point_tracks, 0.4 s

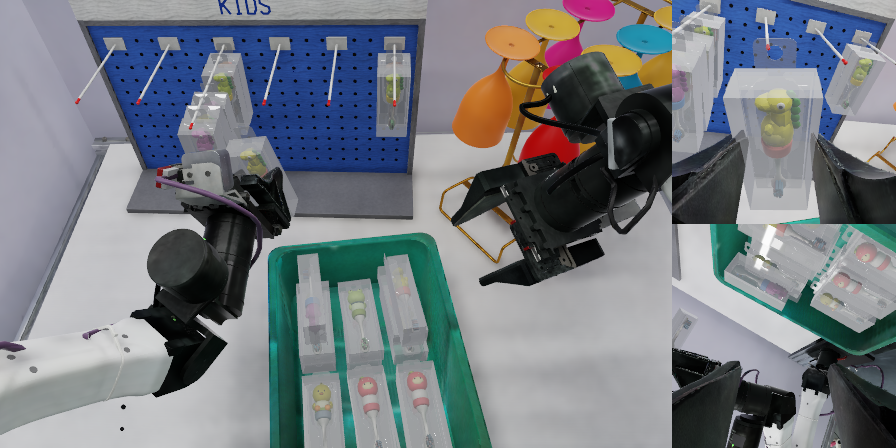R 159 24 587, -31 39 87, 36 89 -27, 63. L -101 -63 683, 9 -89 45, 95 -6 -30, 48. Camera 751, -4 -65 -76
0: (554.8, 198.6, 0.483)
1: (465.5, 212.0, 0.598)
2: (498.0, 280.6, 0.576)
10: (240.6, 261.6, 0.629)
11: (281.0, 172.1, 0.673)
12: (232.4, 176.7, 0.693)

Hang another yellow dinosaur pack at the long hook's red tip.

0: (503.8, 226.5, 0.495)
1: (424.9, 241.5, 0.609)
2: (472.0, 301.2, 0.592)
10: (187.4, 269.2, 0.649)
11: (226.0, 185.7, 0.703)
12: (185.4, 185.7, 0.710)
